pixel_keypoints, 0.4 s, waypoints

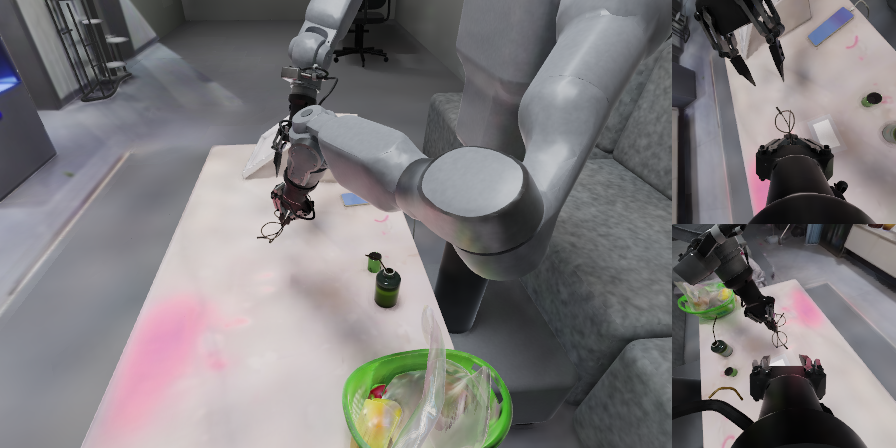R -113 -120 927, -17 98 8, -95 -19 25, 66. L -123 1 879, -31 51 81, 88 47 4, 3. Camera 713, 0 -80 -61

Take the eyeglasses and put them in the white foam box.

R461362489470440488436430488 L459449513450495511443490511
